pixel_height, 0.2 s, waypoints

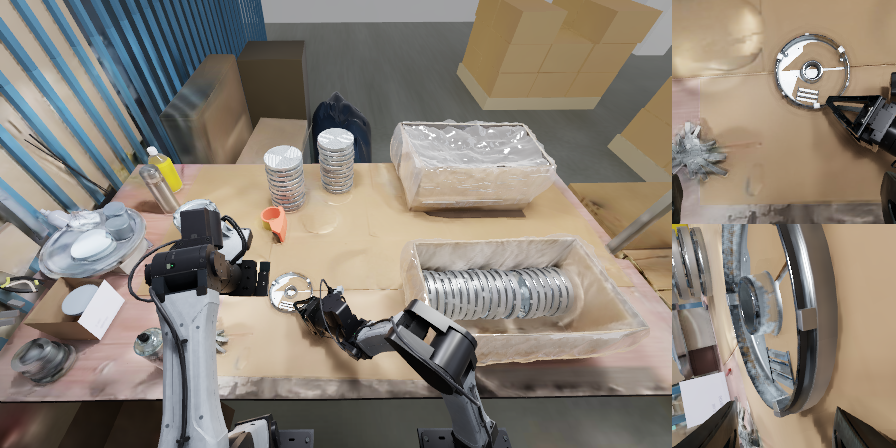R -107 808 372, -74 44 50, 36 90 -26, 46. L -204 540 316, 1 89 46, 100 0 -2, 98. Camera 838, 0 75 66, 100 0 0

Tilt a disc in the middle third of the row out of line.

R308309059501501500499 L242280297500500500501
